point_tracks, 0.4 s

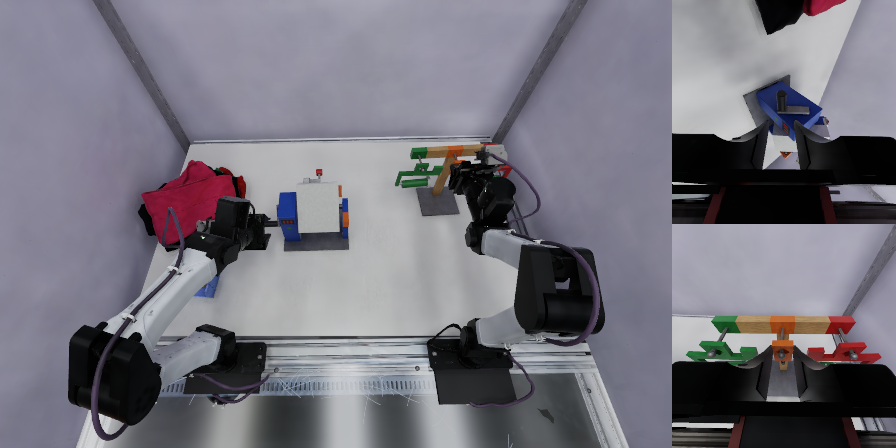R 336 -157 846, -6 -86 51, 100 -6 2, 30. L -191 8 834, 0 -18 98, -3 -98 -18, 40. Camera 860, -2 -51 -86
0: (472.3, 202.7, 0.785)
1: (450.6, 166.9, 0.845)
2: (468.7, 165.8, 0.846)
10: (253.2, 236.7, 0.716)
11: (264.1, 216.1, 0.829)
12: (265.6, 237.9, 0.839)

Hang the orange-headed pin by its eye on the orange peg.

0: (472.0, 203.7, 0.784)
1: (448.2, 167.9, 0.845)
2: (470.6, 166.7, 0.847)
